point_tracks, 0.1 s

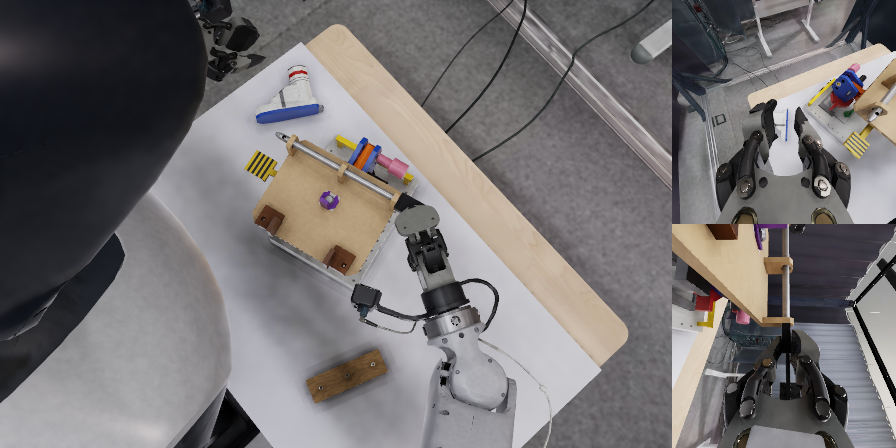R 106 -16 919, -32 -92 21, -5 -21 -98, 11. L -121 -256 966, 85 -10 51, 26 93 -25, 22. Camera 1115, 0 -26 -96
0: (441.9, 293.7, 0.894)
1: (411.0, 215.3, 0.935)
2: (412.4, 210.4, 0.904)
10: (174.0, 47.5, 0.904)
11: (257.0, 62.7, 0.960)
12: (250.4, 38.2, 0.971)

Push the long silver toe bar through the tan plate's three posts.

0: (437.8, 291.7, 0.895)
1: (407.0, 212.7, 0.930)
2: (407.9, 209.5, 0.911)
10: (174.0, 47.6, 0.904)
11: (257.1, 62.9, 0.960)
12: (250.3, 37.8, 0.971)
